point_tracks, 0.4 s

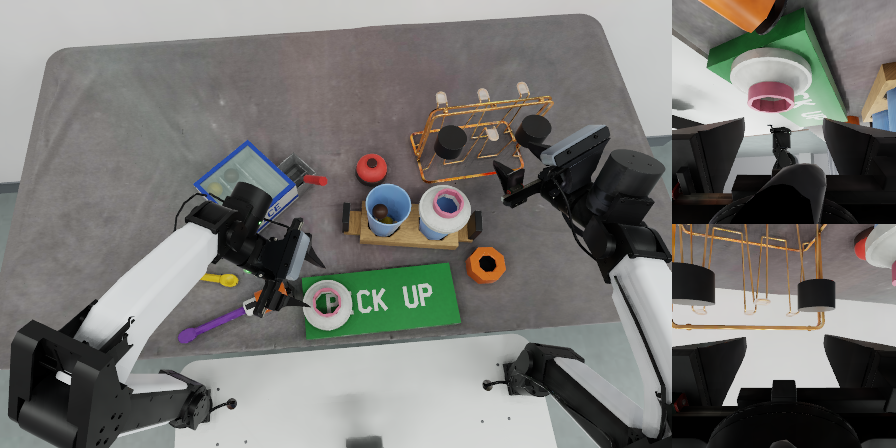R 303 -114 678, -40 -60 70, -90 41 -16, 70. L -42 106 703, 69 47 55, 35 -88 32, 69. Camera 796, -1 -35 -94
0: (573.2, 195.3, 0.594)
1: (537.7, 145.9, 0.685)
2: (493.3, 166.6, 0.670)
10: (257.5, 255.0, 0.637)
11: (321.3, 261.2, 0.717)
12: (302.4, 308.7, 0.689)

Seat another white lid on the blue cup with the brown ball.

0: (573.3, 195.3, 0.594)
1: (538.0, 145.9, 0.685)
2: (493.1, 166.7, 0.670)
10: (251.8, 259.7, 0.637)
11: (316.0, 267.0, 0.717)
12: (296.0, 314.2, 0.688)
